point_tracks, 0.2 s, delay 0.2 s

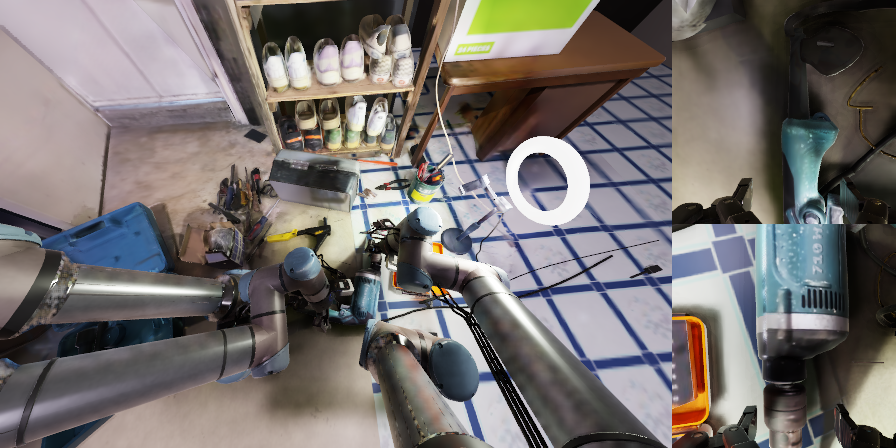R 159 123 722, -18 42 89, -95 -30 -5, 66. L -17 305 638, 21 71 67, 24 -70 67, 74. Camera 770, -3 -47 -88
0: (391.3, 246.1, 0.615)
1: (388.0, 259.3, 0.724)
2: (367.0, 252.7, 0.720)
10: (321.6, 298.0, 0.558)
11: (334.4, 300.4, 0.670)
12: (327.1, 328.8, 0.607)

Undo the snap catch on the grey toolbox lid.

0: (394.2, 241.5, 0.583)
1: (390.5, 256.0, 0.692)
2: (368.3, 249.0, 0.688)
10: (320.7, 296.4, 0.525)
11: (334.3, 299.1, 0.637)
12: (326.7, 329.0, 0.574)
